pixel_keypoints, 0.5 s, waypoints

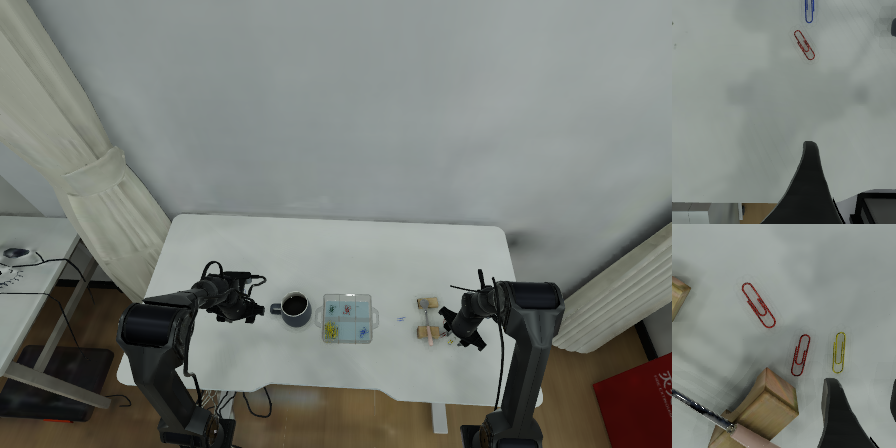R 343 324 1091, 1 59 81, 65 61 -45, 32. L -255 254 1034, 1 52 86, 100 4 -3, 50. Camera 1135, -1 -57 -82

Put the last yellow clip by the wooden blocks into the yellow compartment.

R629642501610654503627677500 L396617500420640500392638500
